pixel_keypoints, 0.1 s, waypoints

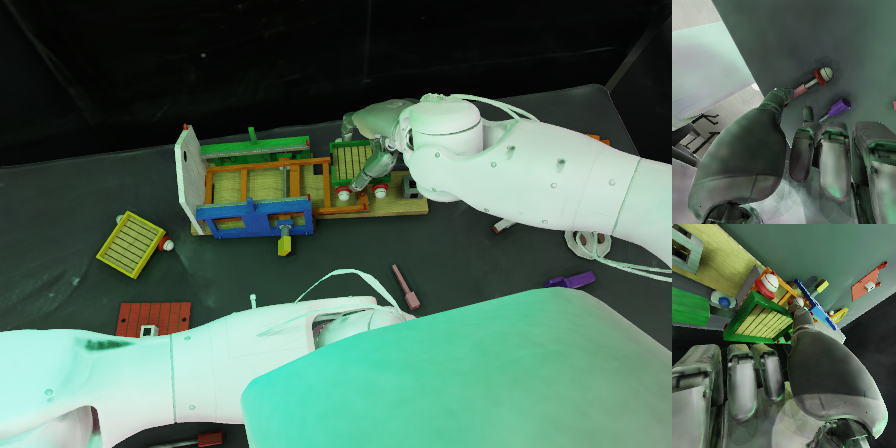R 35 -91 787, -24 44 86, 6 89 -44, 68, tips -55 -58 201, -57 -146 201, -25 -78 97, -5 -81 92, 14 -86 82. L 93 233 720, -21 51 83, 83 -36 42, 30, tips -47 75 196, -47 114 196, -27 76 99, -5 78 94, 13 84 84. Camera 799, 0 -42 -91

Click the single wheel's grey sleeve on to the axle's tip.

R532345504510386501512447509t500501500i500501500m500500500 L596709500578733499553757501t500500500i500500500l500500500
